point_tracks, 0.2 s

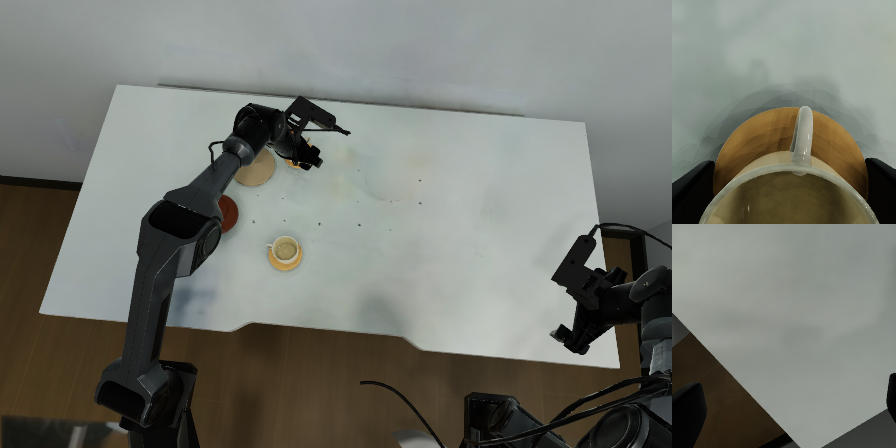R 426 160 742, -1 31 95, 63 -74 24, 99. L -87 -167 959, 19 8 98, 82 54 -20, 72. Camera 872, 1 -35 -94
0: (615.3, 304.9, 0.628)
1: (555.4, 339.2, 0.728)
2: (587.8, 287.4, 0.756)
10: (282.4, 138.0, 0.841)
11: (314.8, 162.5, 0.950)
12: (283.2, 142.5, 0.968)

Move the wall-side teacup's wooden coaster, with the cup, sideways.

0: (619.1, 313.4, 0.621)
1: (558.2, 348.5, 0.719)
2: (591.0, 295.9, 0.750)
10: (282.5, 137.9, 0.841)
11: (313.5, 161.5, 0.950)
12: (284.7, 143.3, 0.967)
